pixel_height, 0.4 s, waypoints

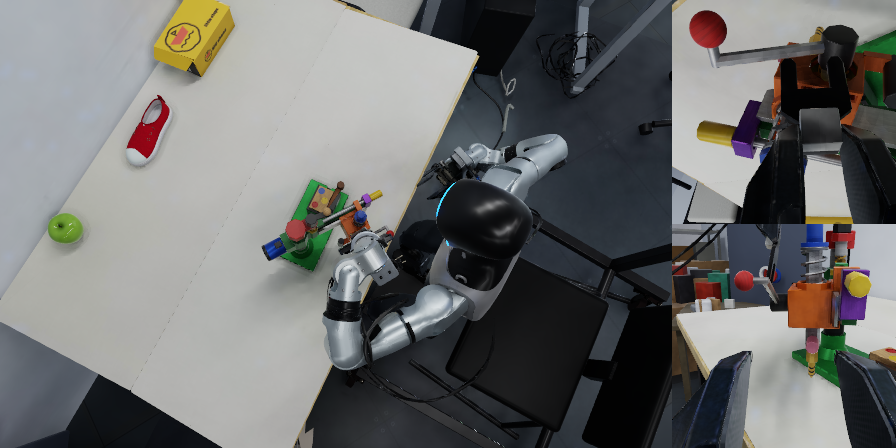R 215 1026 335, -79 -21 -58, -60 2 80, 35. L 60 961 207, -1 91 40, -84 21 -49, 16. Camera 1159, 0 97 24, 100 0 0

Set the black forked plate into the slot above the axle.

R426190134500500500501 L360232203503502524484
